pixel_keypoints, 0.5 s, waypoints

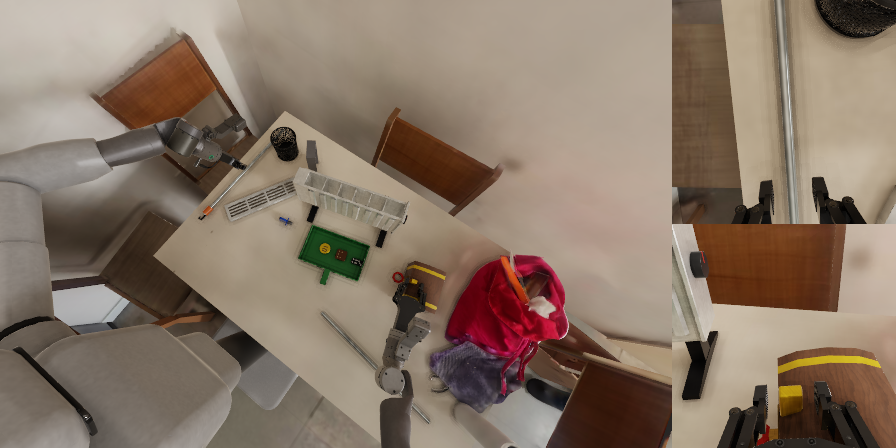R 228 179 746, 37 -83 41, 93 36 -11, 36. L -340 -214 898, 19 1 98, 80 57 -16, 30. Camera 871, 0 -27 -96

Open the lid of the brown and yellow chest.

R566647509567581509588593508 L383396500409415501400405499
